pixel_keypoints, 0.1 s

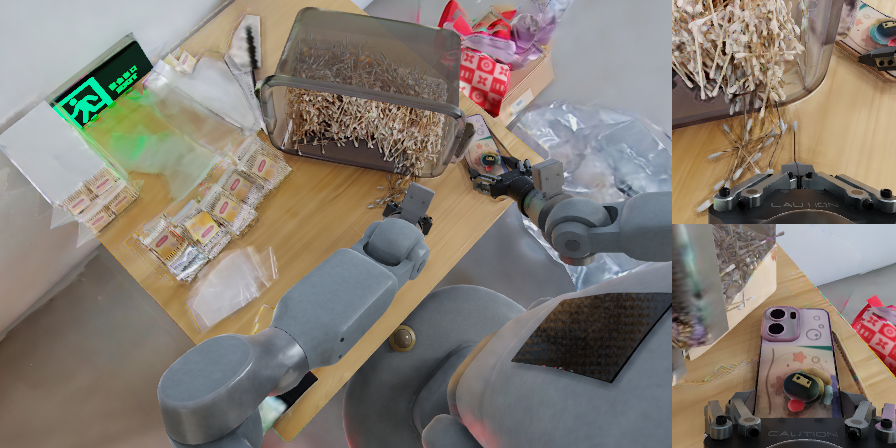R 315 -127 1050, -24 -46 86, 94 -32 9, 75. L 157 -36 1030, 23 -26 94, 91 40 -12, 1. Camera 994, 0 -26 -97

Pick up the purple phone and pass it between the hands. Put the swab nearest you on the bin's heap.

R688445486638419487672402486 L568500487577479489571475489
